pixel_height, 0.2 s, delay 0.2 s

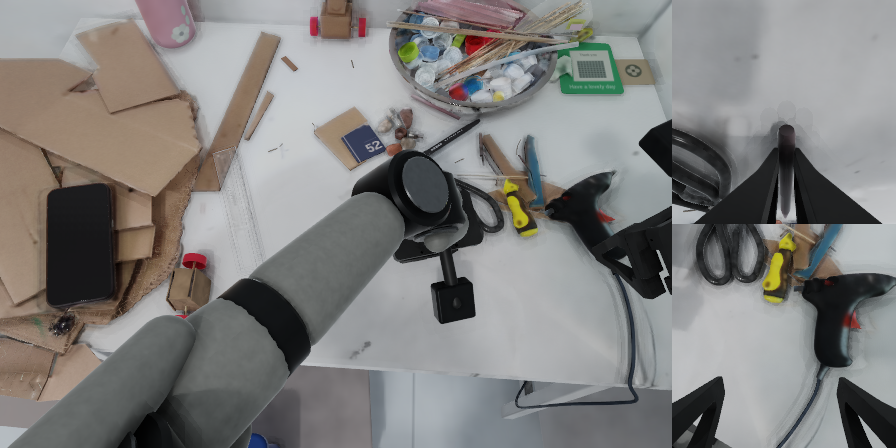R 292 442 212, -21 88 43, 90 0 44, 71. L 89 555 270, -7 97 25, -98 -1 -21, 9. Camera 575, -3 88 47, 100 3 0

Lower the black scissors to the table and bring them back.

R631240134500500500501 L433238017500515499497
